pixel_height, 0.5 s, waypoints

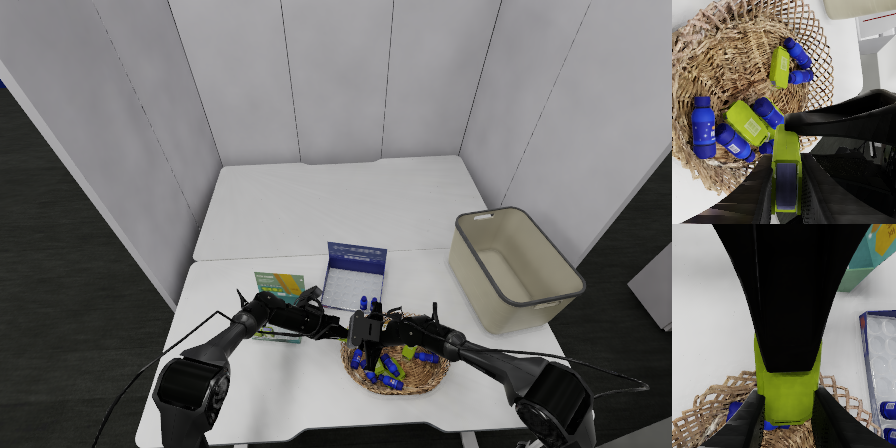R 27 830 393, -56 77 30, 18 -23 96, 27. L -10 815 396, 80 59 -1, 58 -78 -24, 14. Camera 994, -2 72 69, 100 3 0

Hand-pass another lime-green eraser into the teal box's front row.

R356337163501500500517 L341334179500500499486
